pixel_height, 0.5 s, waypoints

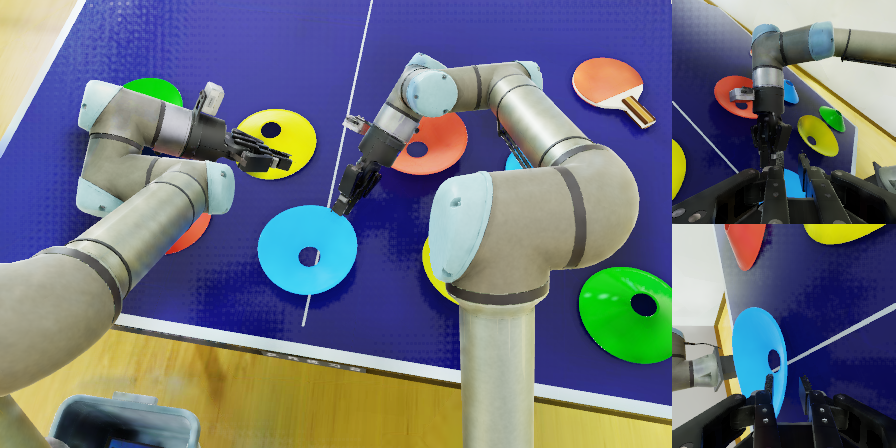R -10 971 549, -53 59 -61, 38 81 45, 31. L -114 813 554, 85 53 3, 33 -49 -81, 18. Camera 1023, -2 88 47, 100 3 0

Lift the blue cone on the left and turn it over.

R336218038500500500470 L282161211500500500501
